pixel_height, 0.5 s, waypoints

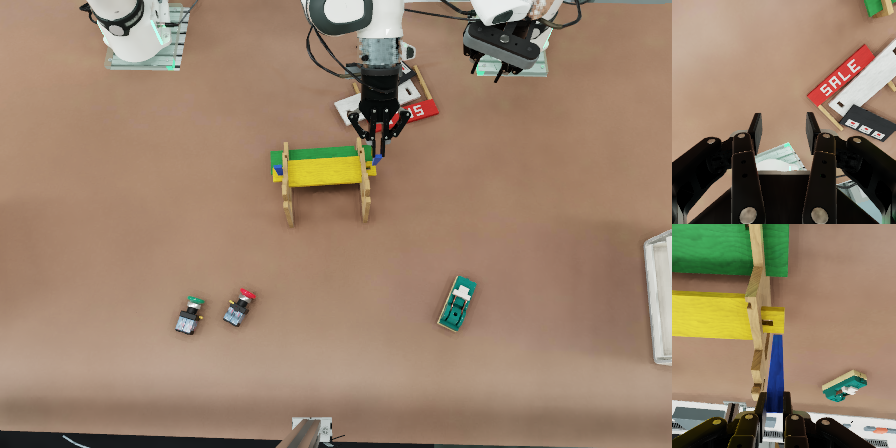R 87 850 469, 2 74 -68, 100 4 7, 17. L 299 740 587, 0 100 0, -89 0 45, 46. Camera 1033, 0 94 34, 100 0 0

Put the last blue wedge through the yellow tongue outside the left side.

R375151177501498500483 L487072293500500500501
